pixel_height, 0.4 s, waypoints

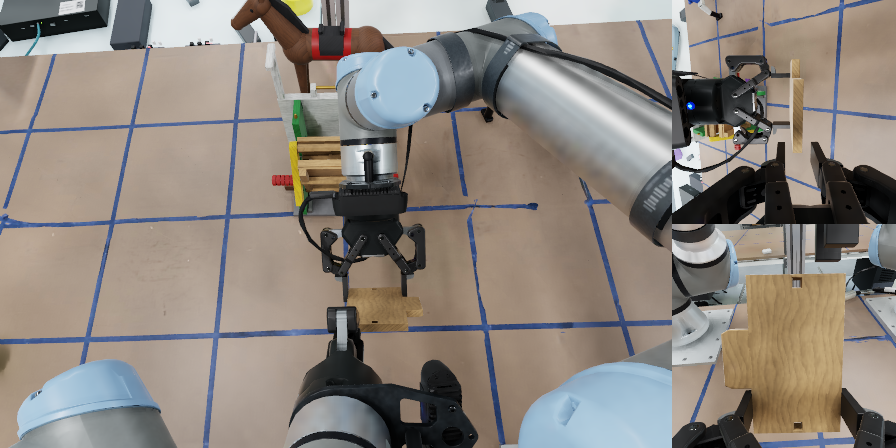R 24 604 152, 3 56 -83, -100 5 0, 76. L -10 495 80, 4 83 56, 3 56 -83, 25. Camera 791, -5 91 40, 100 5 0

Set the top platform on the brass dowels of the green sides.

R375297187500500500460 L351329276500500500501
